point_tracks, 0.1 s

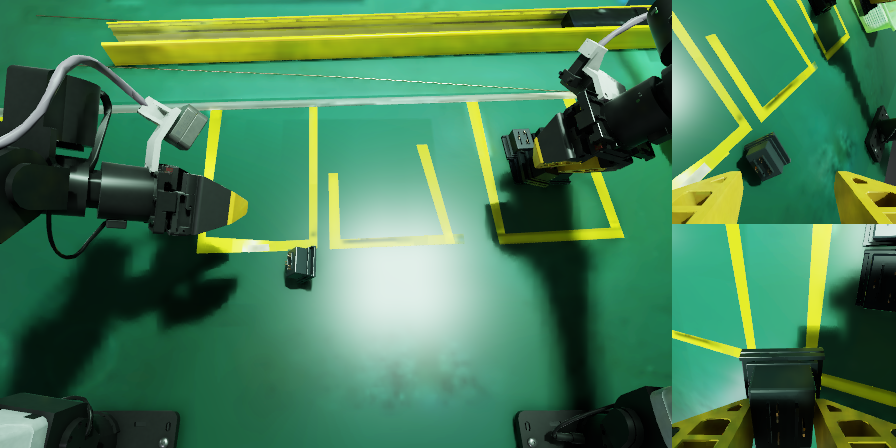R 275 -81 511, -44 33 84, 90 10 43, 28. L -124 -24 467, 83 7 55, 53 16 -83, 46. Camera 563, 0 -39 -92
0: (654.6, 106.6, 0.411)
1: (538.4, 157.3, 0.501)
2: (563.1, 163.7, 0.521)
10: (113.1, 191.4, 0.401)
11: (239.2, 207.0, 0.439)
12: (221.7, 200.3, 0.495)

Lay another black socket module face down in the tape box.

0: (671.3, 119.1, 0.413)
1: (570.9, 173.3, 0.517)
2: (583.0, 174.7, 0.523)
10: (109.5, 204.2, 0.404)
11: (234.9, 218.1, 0.447)
12: (214.7, 219.9, 0.500)
